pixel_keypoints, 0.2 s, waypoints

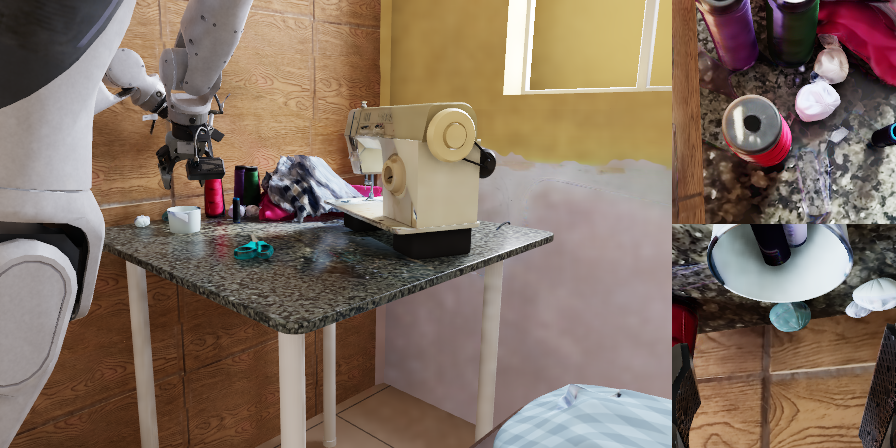R -319 -84 1114, -20 83 53, -88 8 -47, 68. L -297 -202 1250, 61 47 64, 65 17 -74, 121. Camera 250, 0 -98 -20

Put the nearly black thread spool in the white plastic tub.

R355344474379428471327432463
